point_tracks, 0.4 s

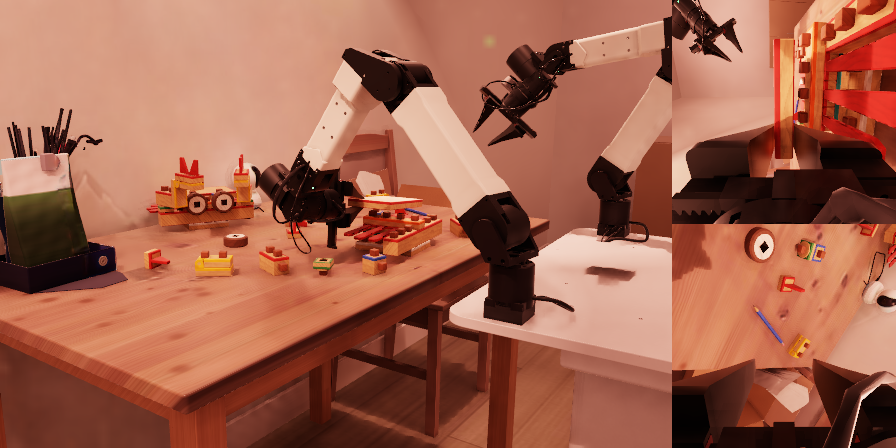R 350 -209 1532, -62 63 47, -76 -63 -15, 47. L 47 -43 1306, 65 -5 76, -5 99 11, 15. Camera 334, 0 -98 -21
0: (522.8, 98.8, 1.475)
1: (494.7, 144.7, 1.537)
2: (474.0, 125.9, 1.527)
10: (319.4, 204.4, 1.215)
11: (358.8, 211.5, 1.308)
12: (359.8, 193.9, 1.304)

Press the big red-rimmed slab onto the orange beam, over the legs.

0: (522.8, 98.8, 1.475)
1: (494.7, 144.7, 1.537)
2: (473.9, 126.0, 1.527)
10: (319.8, 207.9, 1.213)
11: (359.5, 210.9, 1.305)
12: (360.1, 201.0, 1.303)
